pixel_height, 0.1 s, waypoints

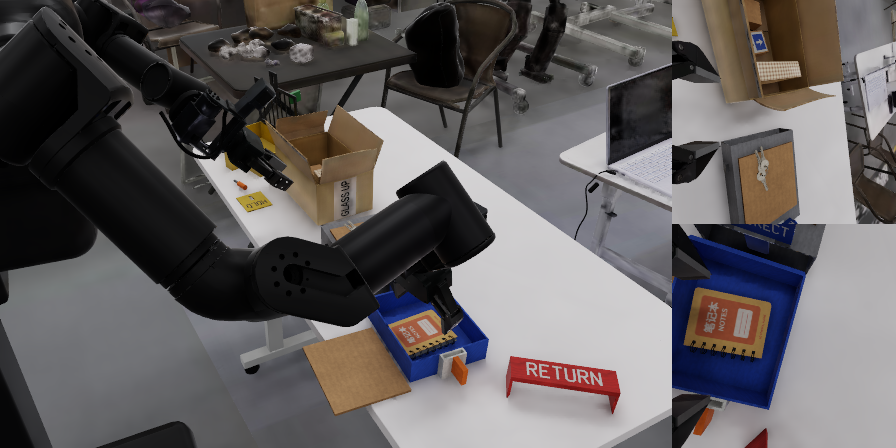R 143 691 757, 16 98 12, 61 0 -79, 101. L -109 614 1083, 68 71 18, 25 0 -97, 59. Camera 761, 0 56 83, 100 0 0

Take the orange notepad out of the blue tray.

R422314067501506502501 L283176146500500500501
